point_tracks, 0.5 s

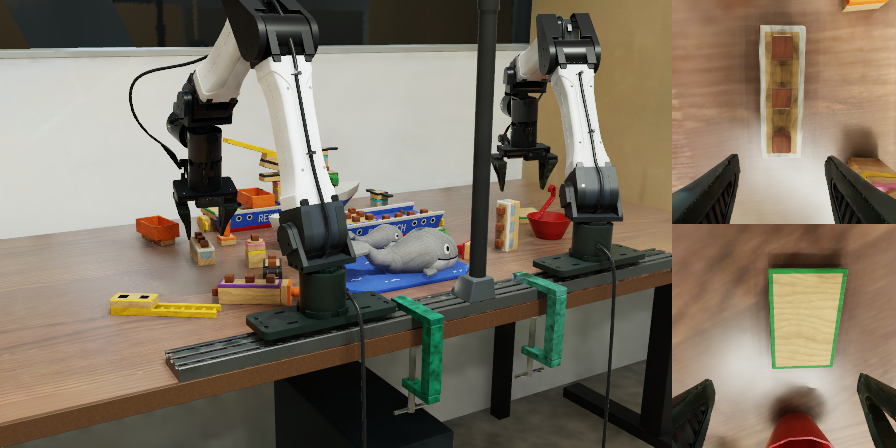R 418 -87 1568, 5 96 27, 100 -6 5, 89. L -235 11 1254, -8 88 47, 94 -9 34, 55. Camera 379, 0 -97 -24
0: (523.4, 131.7, 1.536)
1: (498.4, 186.6, 1.565)
2: (546.0, 183.6, 1.570)
10: (204.7, 169.1, 1.197)
11: (225.8, 228.4, 1.266)
12: (183.9, 232.3, 1.241)

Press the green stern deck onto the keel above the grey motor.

0: (533.3, 140.4, 1.534)
1: (507.1, 194.8, 1.559)
2: (554.5, 193.5, 1.564)
10: (204.7, 169.1, 1.197)
11: (225.9, 228.3, 1.266)
12: (183.8, 232.3, 1.241)
